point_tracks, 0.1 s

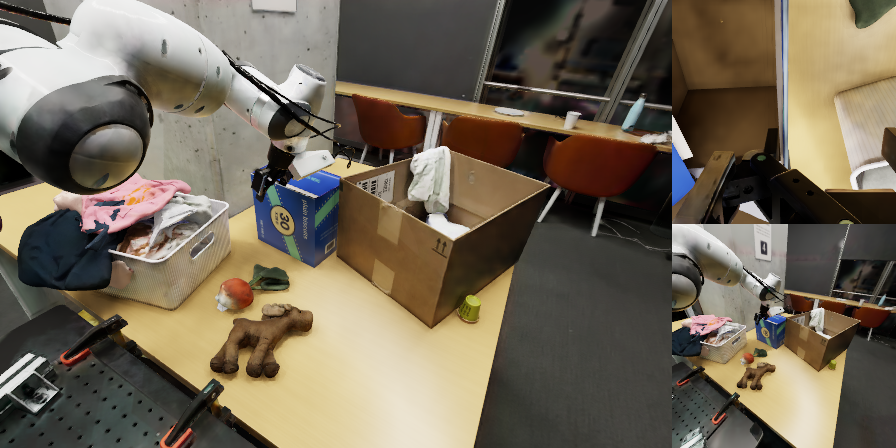R -178 -80 912, -37 67 65, -57 38 -72, 77. Camera 635, 5 -85 -53
0: (282.0, 159.1, 0.835)
1: (282.7, 188.8, 0.947)
2: (257.1, 200.3, 0.877)

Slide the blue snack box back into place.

0: (282.6, 158.9, 0.837)
1: (278.6, 190.3, 0.936)
2: (263.9, 197.2, 0.896)
